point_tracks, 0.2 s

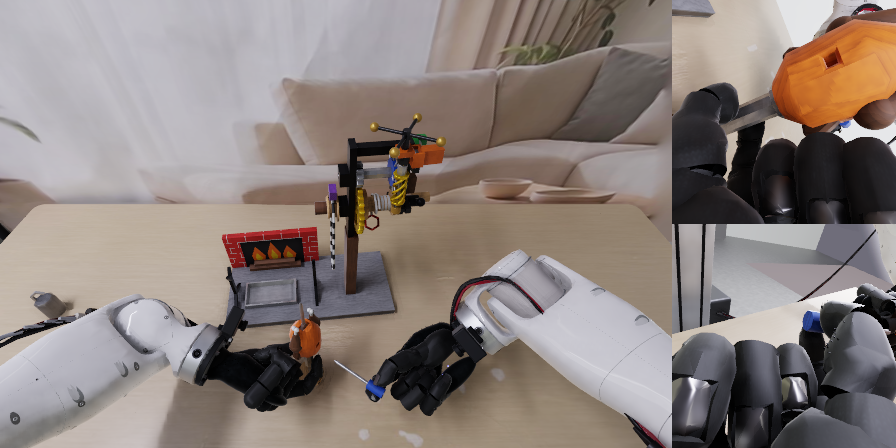R 52 220 472, -93 -6 -35, 18 -93 -33, 9, tips -2 -141 197, 13 -155 195, -4 -123 119, -5 -129 104, 21 -117 97. L -37 216 563, 65 -8 75, 69 46 -56, 9, tips -7 148 199, 9 157 185, -4 127 108, 4 136 94, 15 128 80. Camera 622, -1 -70 -72
0: (446.2, 377.4, 0.514)
1: (371.5, 393.5, 0.477)
2: (376.1, 377.1, 0.468)
3: (-0.002, -0.141, 0.197)
4: (0.013, -0.155, 0.195)
5: (-0.004, -0.123, 0.119)
6: (-0.005, -0.129, 0.104)
7: (0.021, -0.117, 0.097)
10: (251.3, 389.2, 0.473)
11: (319.0, 363.0, 0.555)
12: (307.5, 351.1, 0.571)
13: (-0.007, 0.148, 0.199)
14: (0.009, 0.157, 0.185)
15: (-0.004, 0.127, 0.108)
16: (0.004, 0.136, 0.094)
17: (0.015, 0.128, 0.080)

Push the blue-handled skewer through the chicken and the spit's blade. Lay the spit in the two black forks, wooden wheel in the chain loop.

0: (433.4, 374.5, 0.518)
1: (359.4, 385.6, 0.478)
2: (362.8, 374.0, 0.472)
7: (0.021, -0.117, 0.096)
10: (249.8, 390.3, 0.474)
11: (315.5, 362.6, 0.559)
12: (307.5, 354.3, 0.570)
14: (0.009, 0.158, 0.185)
